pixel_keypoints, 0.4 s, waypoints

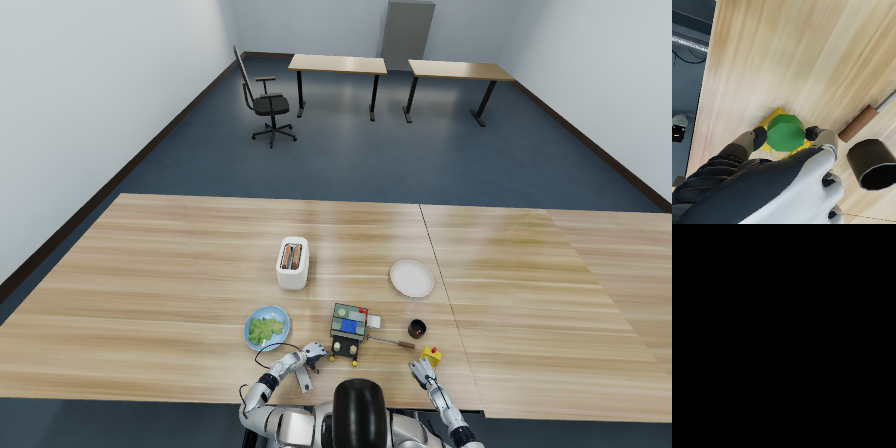R 304 558 946, 12 57 81, -37 -73 57, 34, tips 8 75 135, 8 123 135, -5 80 89, -20 82 88, -33 86 82. L -54 558 1018, 33 83 45, 67 -54 51, 69, tips -11 59 136, -14 146 129, 7 81 87, 20 83 85, 34 87 79. Camera 1147, 3 -68 -74

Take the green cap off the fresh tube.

R573726518572737522568724509t500500500i500500500r500500500 L476679500495691503478722497t500501500i500500500
